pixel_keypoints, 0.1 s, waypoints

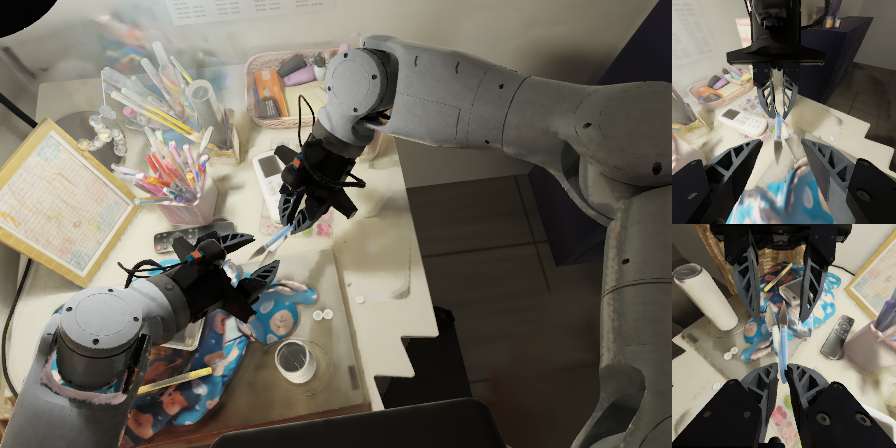R -65 0 765, -45 72 54, -71 -65 27, 11. L -110 43 727, 57 -33 75, 71 65 -26, 47. Camera 827, 0 -38 -93

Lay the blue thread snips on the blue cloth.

R493409500463507502454494498 L370589517447559516417517514
